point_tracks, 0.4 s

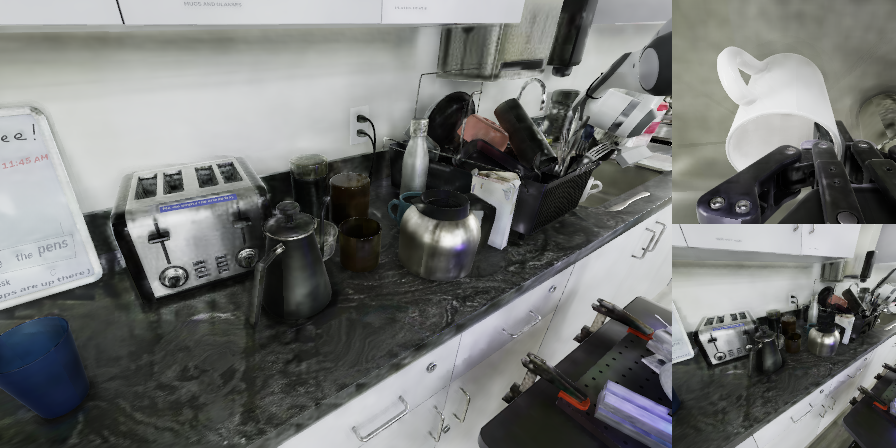R 817 -141 1116, -10 70 71, -88 27 -38, 9. Camera 583, -3 -87 -50
0: (596.3, 153.6, 1.031)
1: (575.6, 182.3, 1.121)
2: (570.6, 184.1, 1.110)

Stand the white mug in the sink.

0: (590.3, 159.4, 1.062)
1: (568.8, 186.9, 1.152)
2: (565.6, 188.2, 1.144)
